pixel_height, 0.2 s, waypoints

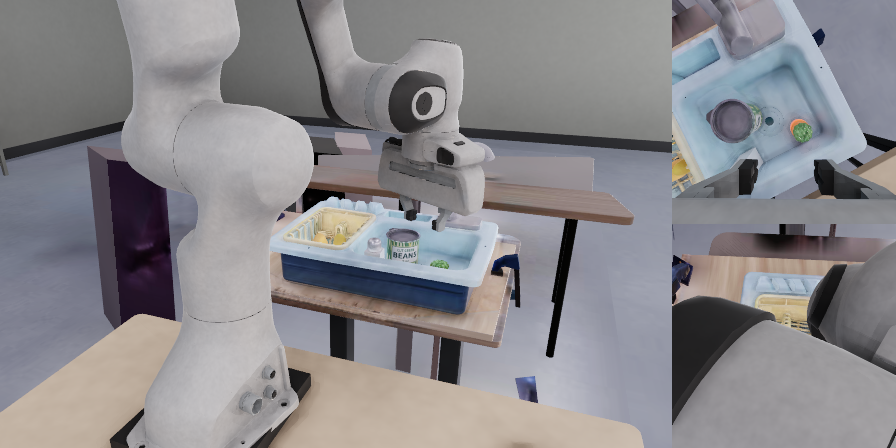R 148 317 814, -1 100 0, 64 1 -77, 49. Camera 467, 0 37 93, 100 1 0

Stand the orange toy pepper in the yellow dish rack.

R436225141499492500501
